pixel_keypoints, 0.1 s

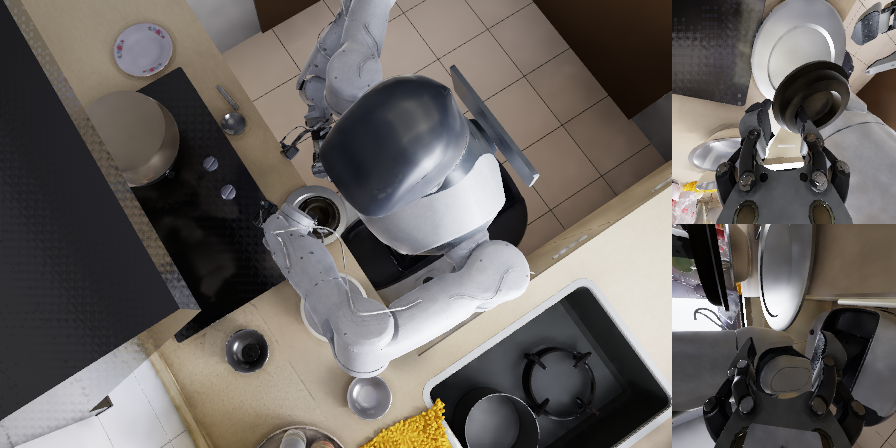R -26 -131 1428, 12 96 24, -31 -19 93, 80. L -72 16 1315, 12 1 99, 52 -85 -6, 32. Camera 1574, 0 -20 -98

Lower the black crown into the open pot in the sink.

R486369500497435497486429503 L464510499475505500471515498
